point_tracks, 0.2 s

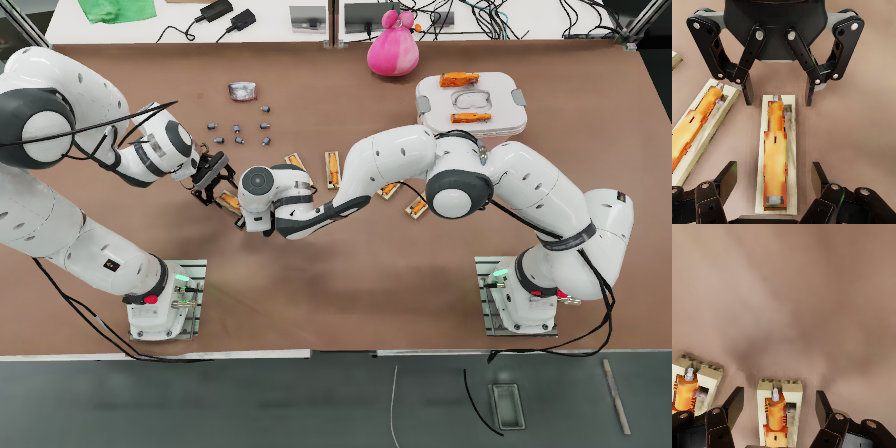R -273 -30 1126, -27 19 94, -55 78 -31, 71. L -348 -86 1125, 38 56 73, -55 77 -31, 74. Camera 1052, 0 -38 -93
0: (252.6, 205.9, 1.012)
1: (259.4, 204.0, 1.140)
2: (241.8, 225.8, 1.111)
10: (202.6, 172.0, 1.037)
11: (217.8, 208.3, 1.111)
12: (236.7, 186.3, 1.139)

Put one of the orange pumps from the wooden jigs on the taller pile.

0: (252.2, 206.3, 1.015)
1: (255.2, 209.3, 1.136)
2: (245.5, 221.3, 1.120)
10: (203.6, 173.2, 1.045)
11: (222.4, 204.7, 1.124)
12: (233.6, 191.5, 1.142)
